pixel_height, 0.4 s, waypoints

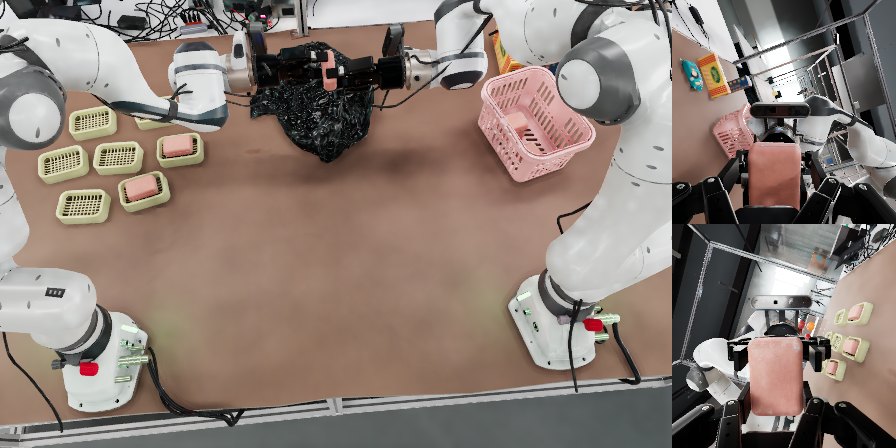R -30 822 785, -99 -1 -11, -5 94 34, 54. L -38 811 817, 99 0 12, 3 -94 -34, 79. Camera 1116, -2 90 45, 100 2 0

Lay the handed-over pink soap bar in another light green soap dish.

R332079295500500500459 L326066306500500501499
